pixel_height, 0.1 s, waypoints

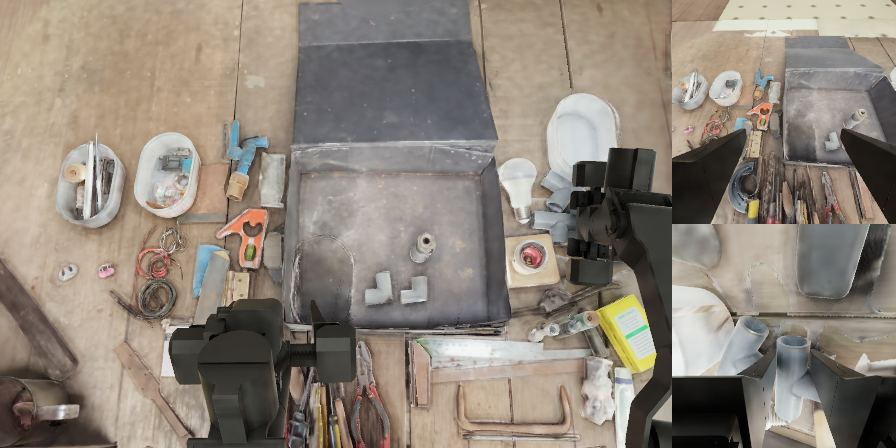R 351 875 265, 3 95 32, -6 33 -94, 25. L -102 617 87, -2 66 75, 100 1 1, 86. Camera 895, -5 96 29, 100 5 0

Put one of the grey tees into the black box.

R584223047499500500475 L273311278500500500500
